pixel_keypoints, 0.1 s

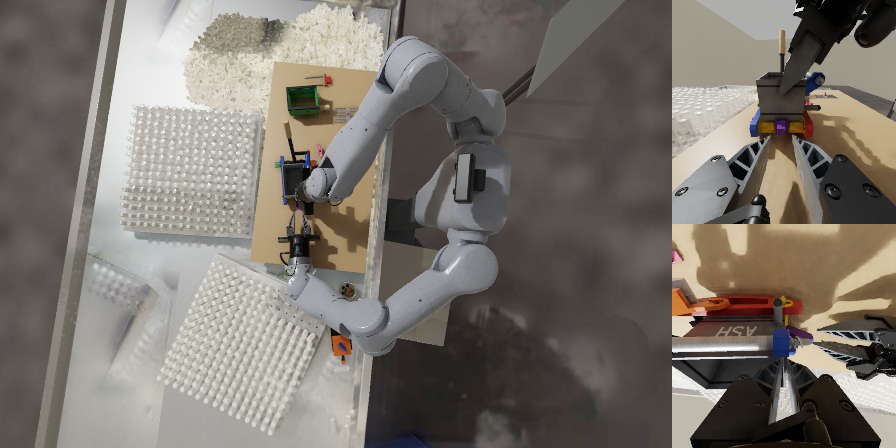R -130 -92 1006, -48 7 87, 8 100 -3, 3. L -128 -33 1058, -8 -96 28, 100 -8 1, 26. Camera 1167, 0 -7 -100

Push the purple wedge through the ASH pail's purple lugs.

R479446497463455497464461497 L465546494472493494455495494
